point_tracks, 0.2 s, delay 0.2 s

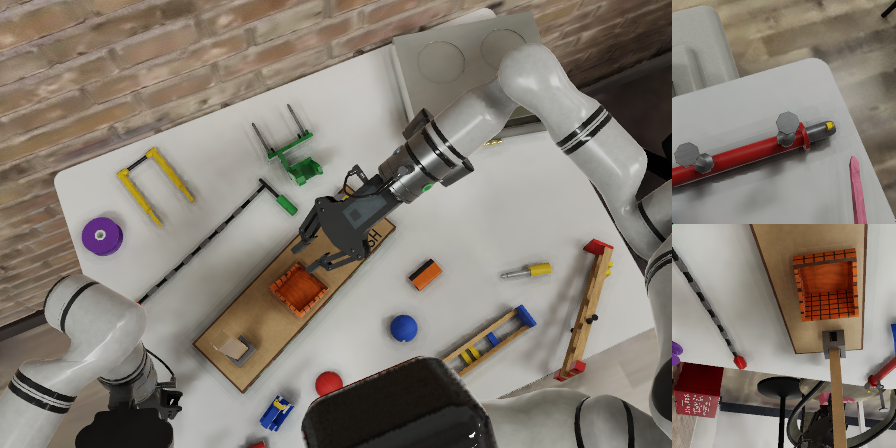R -33 38 783, -71 60 36, 59 79 -14, 23. L -250 267 884, -5 56 82, -99 5 -9, 16. Camera 990, 0 -27 -96
0: (382.0, 195.1, 0.739)
1: (299.0, 241.4, 0.786)
2: (319.4, 269.4, 0.780)
10: (137.1, 386.7, 0.785)
11: (142.0, 418.4, 0.883)
12: (168.3, 416.5, 0.886)

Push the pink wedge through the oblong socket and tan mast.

0: (381.9, 195.2, 0.740)
1: (299.0, 241.3, 0.786)
2: (319.5, 269.6, 0.780)
10: (124.3, 402.1, 0.762)
11: (154.9, 424.3, 0.867)
12: (167.3, 414.9, 0.871)
